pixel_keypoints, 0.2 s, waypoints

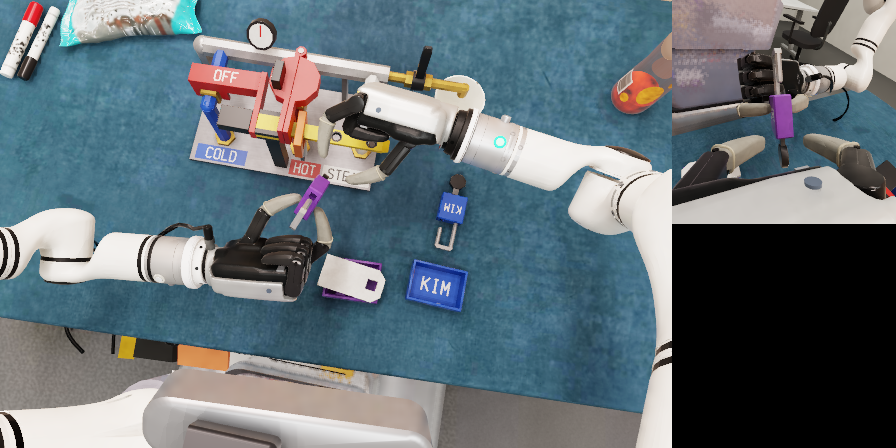R 3 -68 562, -69 70 17, -72 -69 -8, 33, tips -4 70 126, -2 126 132, -9 86 77, -27 85 72, -46 91 69. L -33 -23 563, 52 -83 -20, 85 52 7, 17, tips -2 75 133, 0 117 140, 10 86 85, 28 87 81, 46 93 78. Camera 755, -1 -22 -97

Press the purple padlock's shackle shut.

R581292498523433500489382500t500500500i500499500 L422594501478477499464464501i500500500
